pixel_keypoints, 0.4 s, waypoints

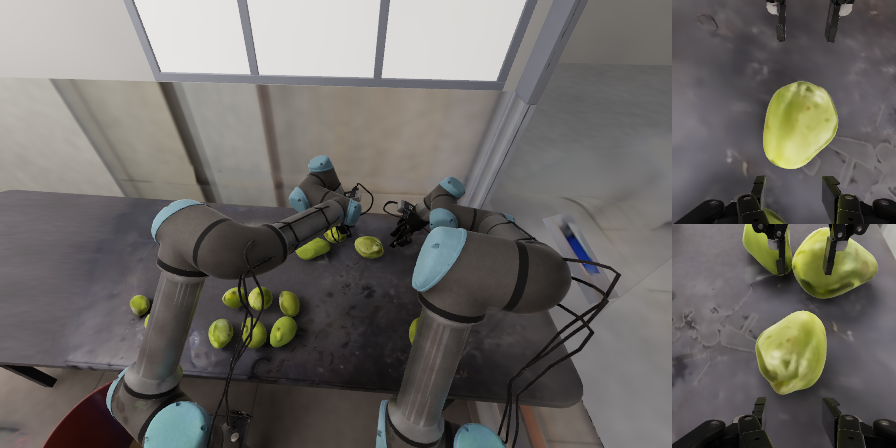R 216 59 1125, -46 56 69, 18 -70 69, 50. L 55 24 1156, 34 71 62, -18 69 -70, 50. Camera 949, 1 -70 -71

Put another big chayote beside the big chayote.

R576510532556547526556523532 L503489529512529532513513524
